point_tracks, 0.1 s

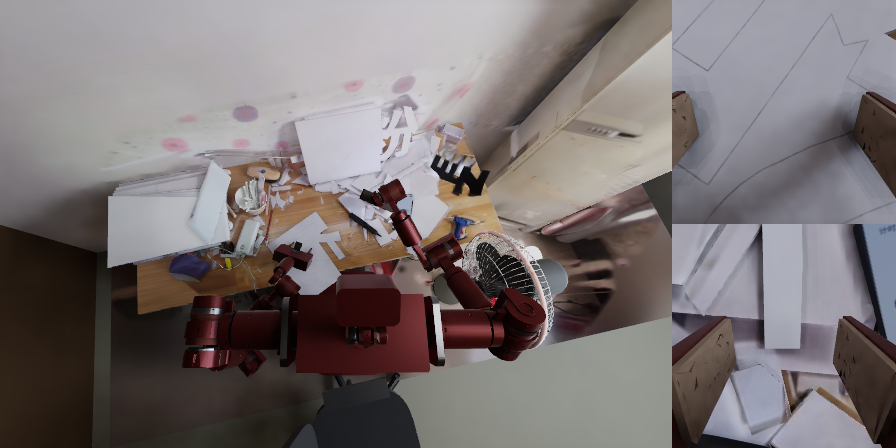R 185 -96 1282, 16 -4 99, 91 40 -13, 44. L -150 105 1283, 20 -27 94, 94 32 -11, 74. Camera 1277, -1 -29 -96
0: (378.2, 200.9, 1.163)
1: (371.9, 199.0, 1.286)
2: (385.6, 204.8, 1.278)
10: (291.7, 258.9, 1.170)
11: (311.3, 252.0, 1.278)
12: (291.2, 244.8, 1.288)

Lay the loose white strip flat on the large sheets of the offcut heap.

0: (376.6, 203.6, 1.123)
1: (372.1, 197.2, 1.243)
2: (386.2, 203.1, 1.234)
10: (291.6, 259.0, 1.170)
11: (311.3, 252.0, 1.278)
12: (291.1, 244.8, 1.288)
